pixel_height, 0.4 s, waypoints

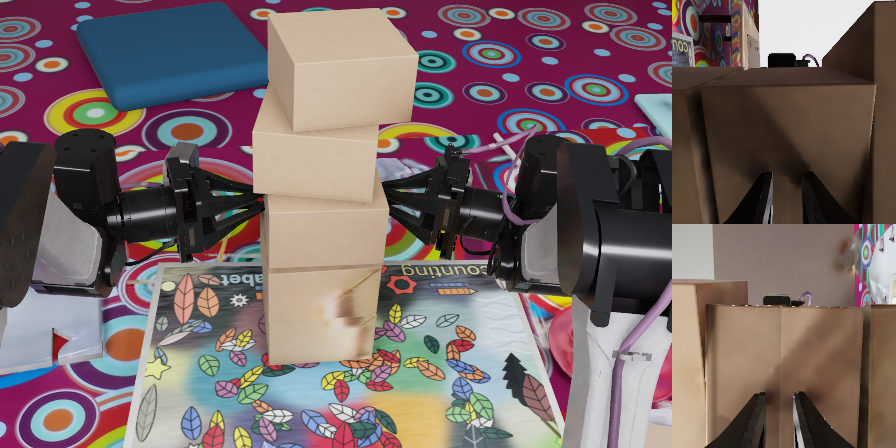R 84 522 704, -97 1 25, 0 100 -1, 13. L -65 524 687, 95 1 31, 0 -100 2, 13. Camera 714, 3 63 78, 100 -5 0

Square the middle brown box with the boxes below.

R383198189502500499499 L252204187501500501499
